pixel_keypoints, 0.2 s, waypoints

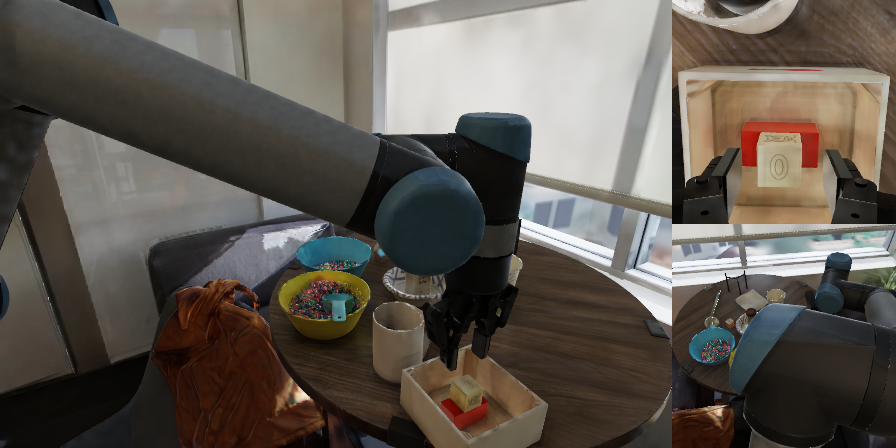R 171 168 522, 1 93 37, 90 -17 39, 44. Camera 461, -3 -93 -37

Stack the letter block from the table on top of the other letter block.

R625501593597622593637608580
